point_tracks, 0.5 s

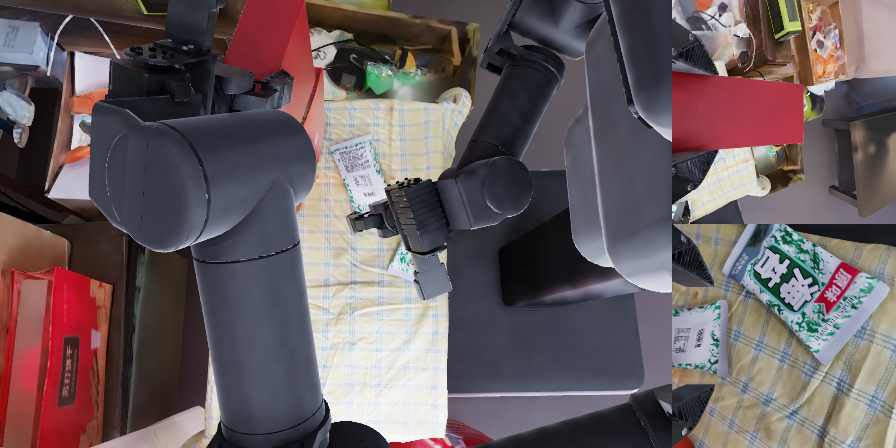R 74 -24 950, -12 -7 99, -93 35 -8, 87. L -95 -171 622, 18 -39 90, 96 28 -8, 64. Camera 965, 0 -22 -97
0: (393.5, 214.4, 0.831)
1: (406.6, 199.9, 0.955)
2: (349.7, 221.0, 0.946)
10: (211.1, 91.8, 0.514)
11: (287.5, 83.2, 0.619)
12: (217.5, 64.2, 0.625)

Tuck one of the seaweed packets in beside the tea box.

0: (393.7, 214.2, 0.832)
1: (407.0, 199.8, 0.955)
2: (349.6, 221.1, 0.946)
10: (204.5, 74.4, 0.514)
11: (273.1, 66.5, 0.620)
12: (220.6, 51.7, 0.624)
